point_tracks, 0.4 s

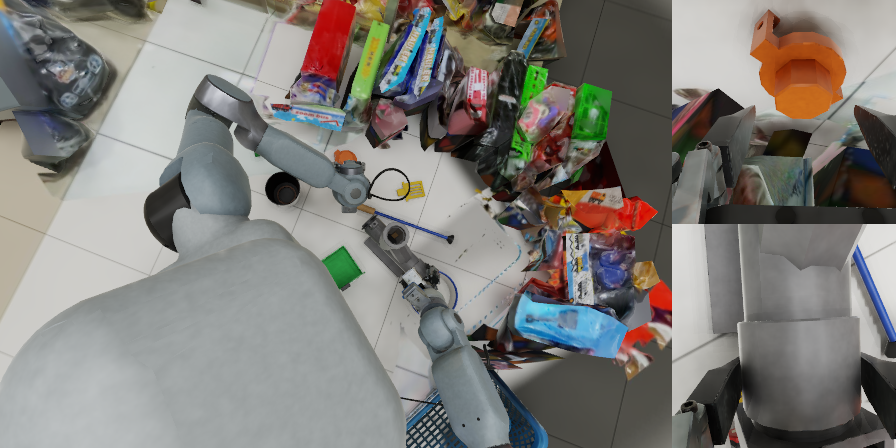R 257 149 1087, 5 -32 95, 68 -68 -27, 68. L 36 -200 1140, 0 -38 92, -100 1 0, 65. Camera 1191, 0 -16 -99
0: (425.4, 290.7, 0.973)
1: (407.7, 280.4, 1.099)
2: (428.6, 262.3, 1.075)
10: (348.0, 171.9, 1.029)
11: (334.0, 163.1, 1.140)
12: (359.8, 162.9, 1.140)

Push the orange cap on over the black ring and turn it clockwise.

0: (425.5, 290.7, 0.973)
1: (412.6, 276.2, 1.093)
2: (423.6, 266.7, 1.081)
10: (347.6, 169.4, 1.052)
11: (333.7, 161.0, 1.163)
12: (359.3, 160.8, 1.162)
